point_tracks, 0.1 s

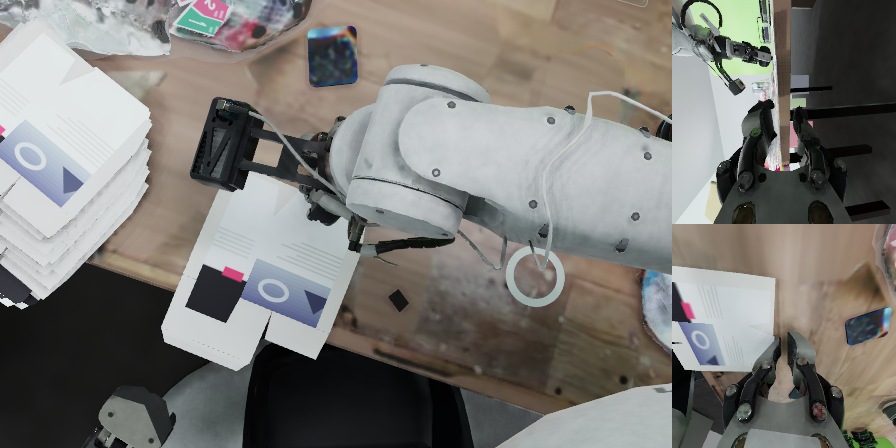R -20 -45 841, -32 1 95, 27 -96 10, 8. L -165 159 807, 52 -80 31, -18 25 95, 24. Camera 834, 15 -14 -98
0: (360.0, 165.8, 0.728)
1: (309.8, 189.2, 0.840)
2: (318.2, 160.1, 0.842)
10: (63.6, 530.5, 0.769)
11: (147.3, 408.2, 0.828)
12: (146.7, 404.9, 0.785)

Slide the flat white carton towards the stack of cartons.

0: (358.9, 166.6, 0.731)
1: (309.4, 190.1, 0.844)
2: (317.7, 160.8, 0.846)
10: (63.7, 530.6, 0.769)
11: (147.4, 408.2, 0.827)
12: (146.7, 404.9, 0.786)
